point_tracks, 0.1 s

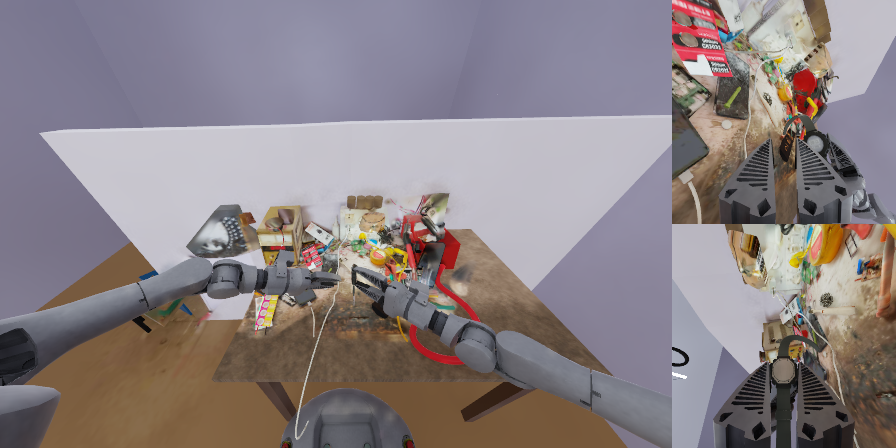R 75 178 633, -74 -28 62, 1 90 43, 49. L -8 202 662, 81 20 55, 54 -62 -58, 40. Base. Camera 663, -2 -82 -58
0: (390.8, 295.2, 0.560)
1: (358.7, 268.7, 0.619)
2: (357.8, 284.7, 0.648)
10: (302.5, 280.4, 0.596)
11: (338.2, 277.6, 0.644)
12: (329.2, 285.1, 0.679)
base: (0.000, 0.000, 0.000)

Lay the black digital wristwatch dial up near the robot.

0: (390.8, 295.2, 0.560)
1: (358.6, 269.9, 0.621)
2: (357.8, 283.6, 0.646)
10: (301.7, 284.6, 0.583)
11: (338.9, 278.4, 0.627)
12: (331.0, 288.0, 0.661)
